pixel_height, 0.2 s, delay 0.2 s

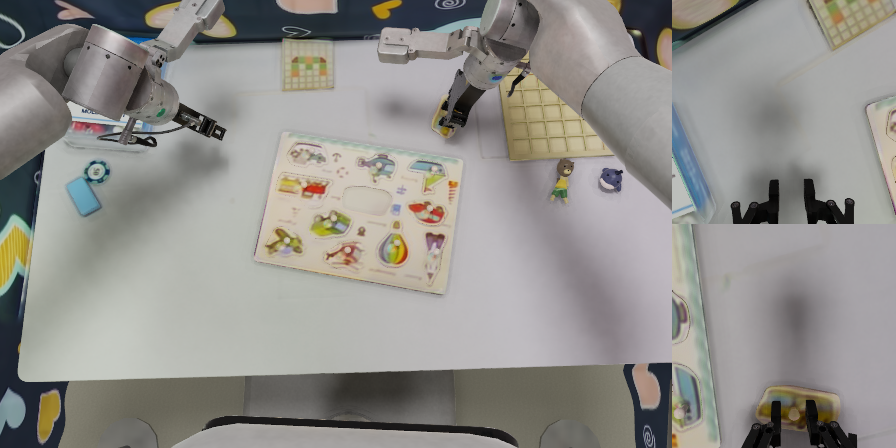R 169 817 418, -17 98 4, 21 0 98, 21. L -210 756 371, 13 96 26, 90 0 -44, 22. Camera 839, -1 96 28, 100 1 0

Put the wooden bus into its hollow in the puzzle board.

R448114018500500500492 L200124083500500500501
